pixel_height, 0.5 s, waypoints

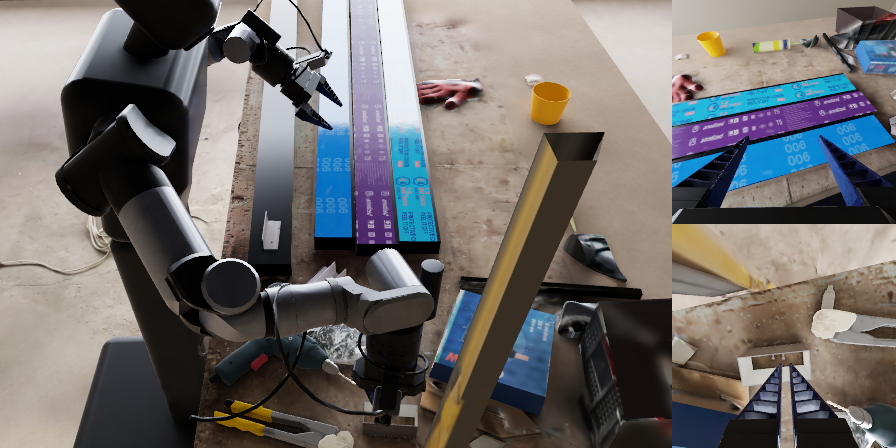R 82 1000 560, -5 97 -25, -99 -1 16, 12. L -3 869 1296, 79 58 -19, -23 -1 -97, 103. Camera 1044, 0 69 72, 100 0 0

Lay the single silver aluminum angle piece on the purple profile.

R370362097496438498501
